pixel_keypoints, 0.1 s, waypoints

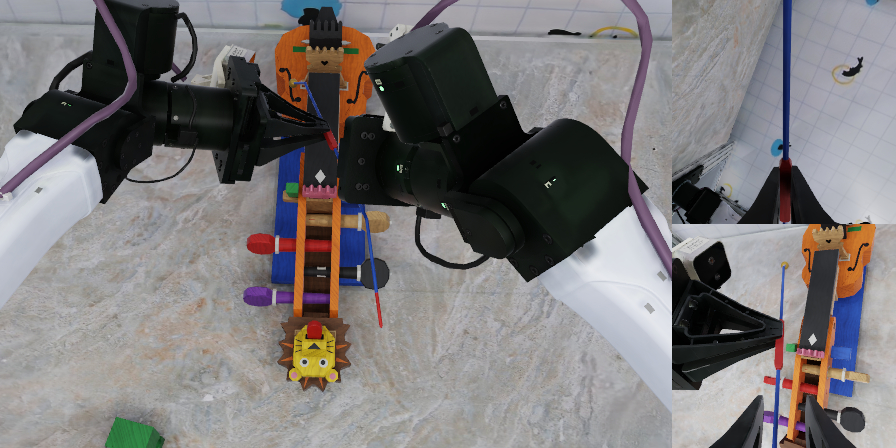R 21 -63 637, -39 -19 90, 92 3 40, 22. L -19 -91 695, 92 4 38, 27 -76 -59, 5. Camera 841, 2 -47 -88

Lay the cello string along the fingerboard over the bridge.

R591417500499389499546395502 L358341502484345506479371501
